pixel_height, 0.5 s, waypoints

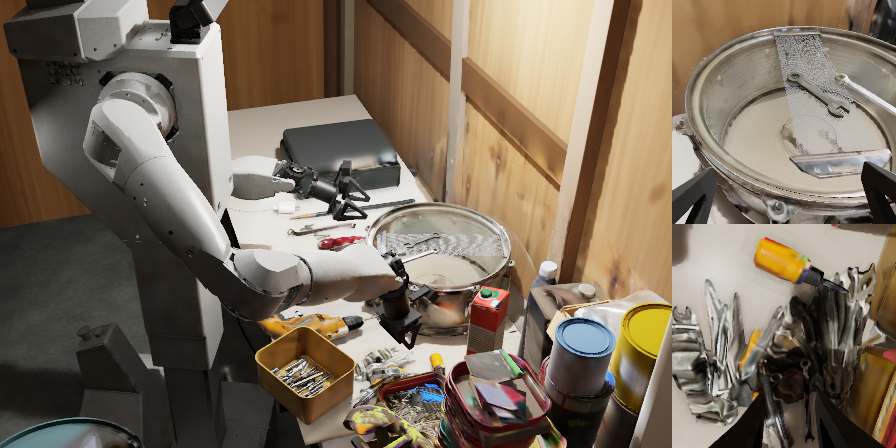R 160 1260 1359, 25 97 -4, 50 -16 -85, 31. L 76 1157 1772, 93 36 -13, -13 -2 -99, 89. Camera 1383, 0 56 83, 100 0 0

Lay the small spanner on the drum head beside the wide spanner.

R400377058500502499501 L365207227
